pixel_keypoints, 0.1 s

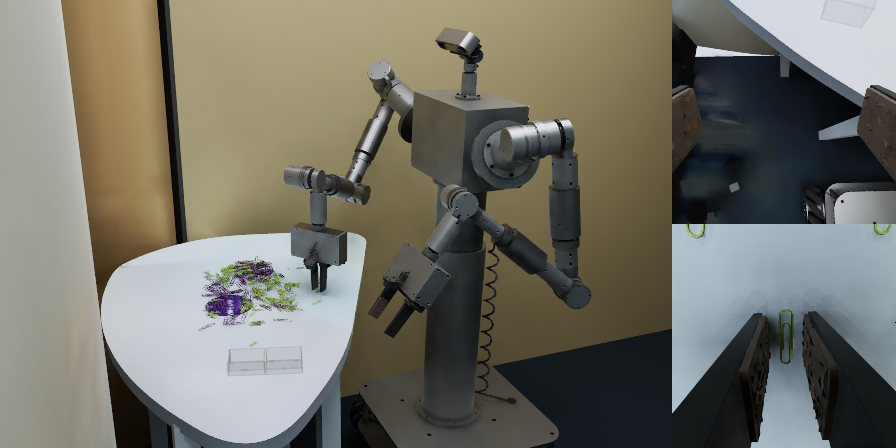R -46 164 1941, 0 94 34, -86 -17 47, 16. L 100 203 1518, -56 82 10, -33 -33 89, 78. Camera 839, 0 -94 -34

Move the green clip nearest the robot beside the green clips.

R483529500490594499477589501
